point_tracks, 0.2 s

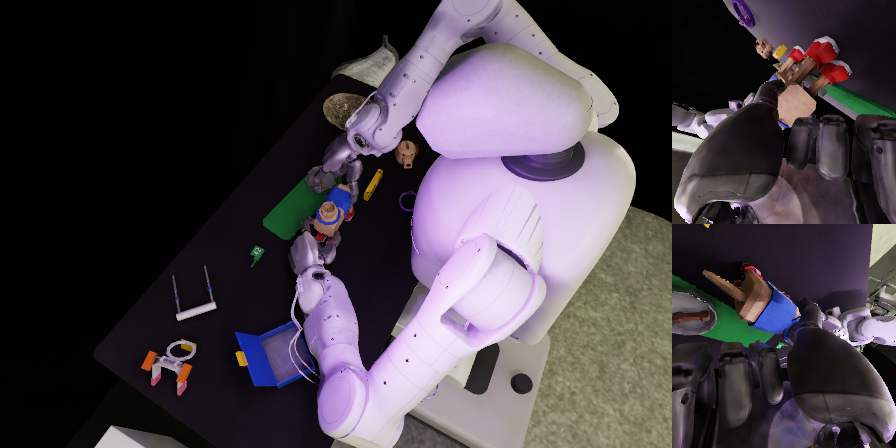R 10 -88 1118, 10 70 70, 87 29 -40, 87, tips -63 -44 200, -62 -150 200, -26 -77 96, -5 -81 91, 14 -87 80. L -30 19 1117, 40 -42 81, -89 -40 23, 55, tips -48 64 200, -49 131 199, -22 72 103, -2 75 100, 16 82 87. Camera 1045, 0 -51 -86
0: (335.3, 154.3, 1.034)
1: (322.5, 186.0, 1.140)
2: (357.4, 196.2, 1.096)
3: (-0.063, -0.044, 0.200)
4: (-0.062, -0.150, 0.200)
5: (-0.026, -0.077, 0.096)
6: (-0.005, -0.081, 0.091)
7: (0.014, -0.087, 0.080)
10: (304.0, 252.1, 1.019)
11: (312.6, 225.3, 1.126)
12: (337.3, 236.7, 1.108)
13: (-0.048, 0.064, 0.200)
14: (-0.049, 0.131, 0.199)
15: (-0.022, 0.072, 0.103)
16: (-0.002, 0.075, 0.100)
17: (0.016, 0.082, 0.087)

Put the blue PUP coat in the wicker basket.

0: (335.5, 157.3, 1.040)
1: (322.3, 188.5, 1.146)
2: (357.9, 199.0, 1.102)
4: (-0.061, -0.150, 0.200)
10: (304.1, 252.0, 1.019)
11: (315.3, 226.4, 1.124)
12: (334.7, 235.4, 1.110)
13: (-0.048, 0.063, 0.200)
14: (-0.048, 0.131, 0.199)
